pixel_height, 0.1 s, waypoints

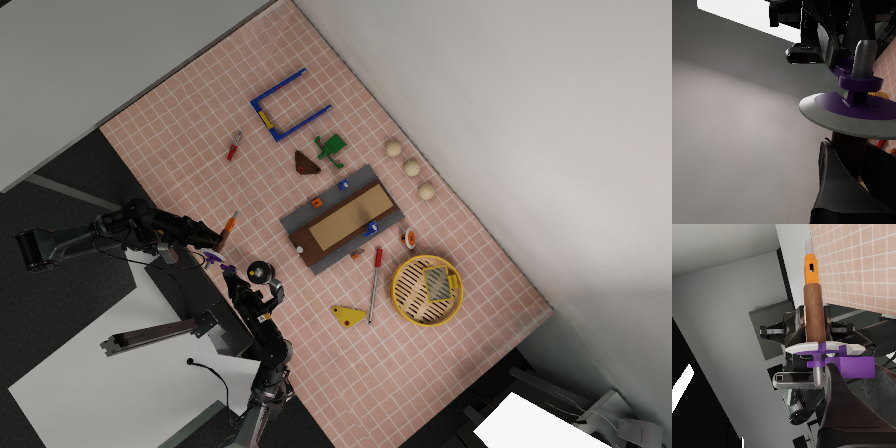R -257 1060 26, -60 26 76, -4 94 -35, 21. L -294 1076 109, 94 -9 -34, -2 94 -33, 20. Camera 1400, 0 99 14, 100 0 0

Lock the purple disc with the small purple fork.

R227275344500499504479 L216246320499504500480
